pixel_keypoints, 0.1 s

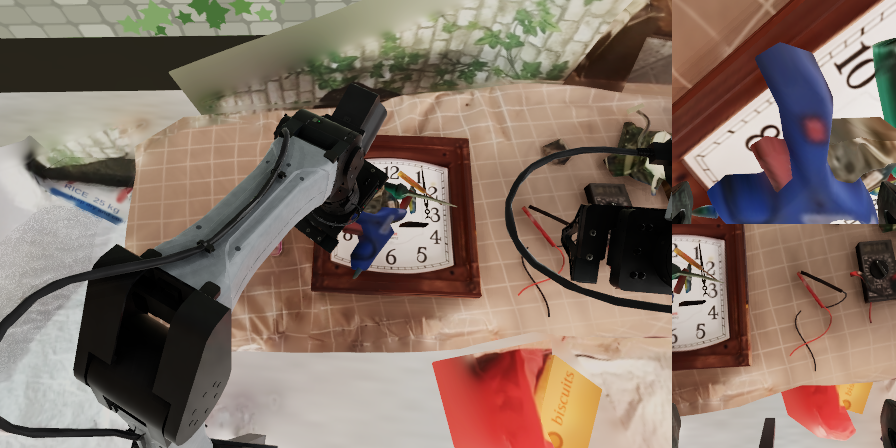R 281 16 422, 5 -10 99, 100 8 -5, 98. L 17 -16 671, 15 27 95, 61 -78 12, 91. Camera 702, 0 -39 -92

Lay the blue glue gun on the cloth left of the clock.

R874559500 L503451538535449532491533530
